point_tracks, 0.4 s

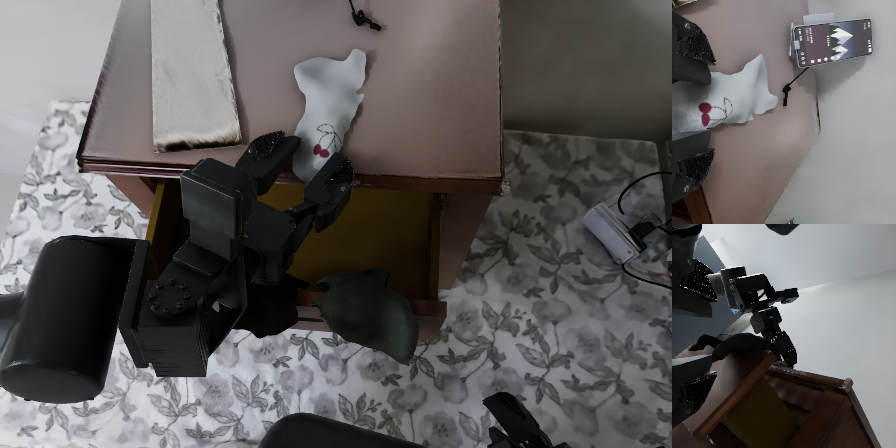R 186 230 657, -68 -68 -28, 13 -49 86, 35. L -24 -78 608, 42 -67 61, 90 38 -21, 41. Camera 1051, -7 -35 -93
0: (553.3, 476.5, 0.691)
1: (497.6, 439.8, 0.633)
2: (492.3, 402.3, 0.680)
10: (258.2, 227.2, 0.535)
11: (339.9, 162.3, 0.602)
12: (289.2, 142.4, 0.614)

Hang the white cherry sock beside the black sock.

0: (553.4, 476.6, 0.691)
1: (497.5, 439.9, 0.633)
2: (492.3, 402.1, 0.681)
10: (255.0, 231.3, 0.532)
11: (327.4, 162.9, 0.602)
12: (297.6, 150.8, 0.610)
